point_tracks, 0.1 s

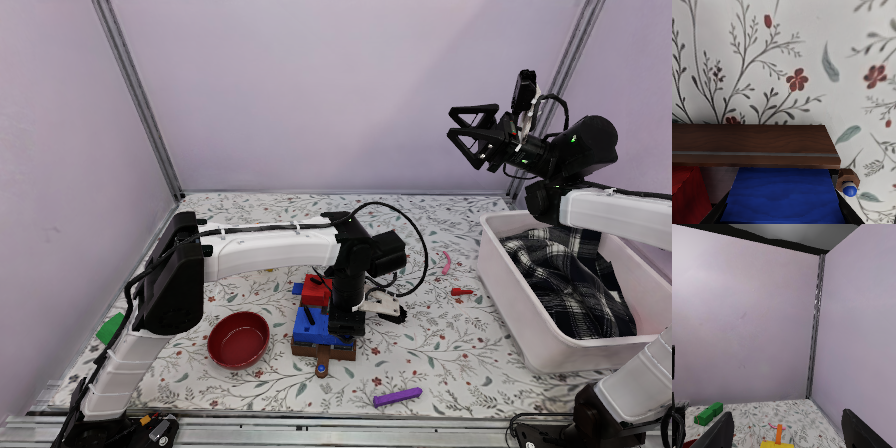R 205 -171 541, -93 -38 -1, 27 -69 67, 72. L 24 207 649, 2 76 64, -9 64 -76, 60. Camera 649, -1 -77 -64
0: (521.3, 150.5, 0.542)
1: (455.7, 137.5, 0.510)
2: (456.9, 111.2, 0.571)
10: (348.2, 288.2, 0.572)
11: (346.7, 343.7, 0.619)
12: (349.2, 309.0, 0.679)

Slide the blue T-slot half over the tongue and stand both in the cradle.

0: (521.3, 150.4, 0.542)
1: (455.8, 137.7, 0.510)
2: (457.0, 111.2, 0.572)
10: (348.1, 288.4, 0.572)
11: (347.3, 335.1, 0.632)
12: (348.5, 318.5, 0.662)
